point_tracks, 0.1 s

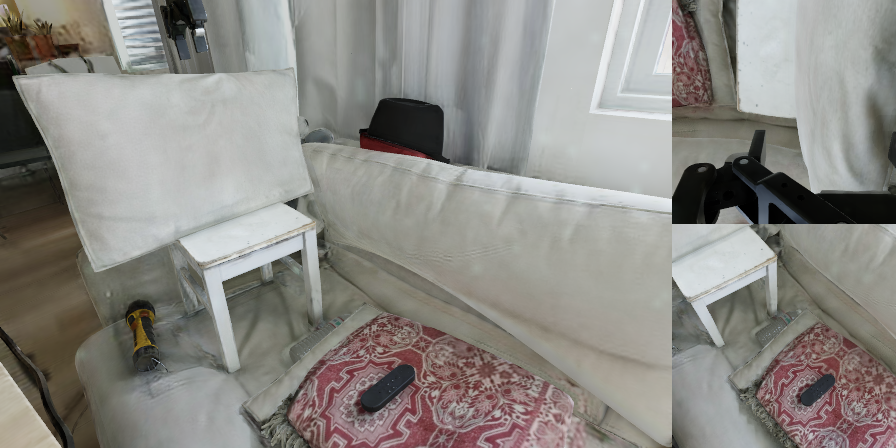R -284 -334 752, 17 92 35, -64 -17 75, 88. Camera 668, -8 -89 -46
0: (174.6, -12.0, 0.710)
1: (204.0, 52.0, 0.712)
2: (184.6, 60.8, 0.793)

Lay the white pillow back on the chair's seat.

0: (165.1, -6.8, 0.748)
1: (191.8, 51.3, 0.740)
2: (177.0, 63.4, 0.826)
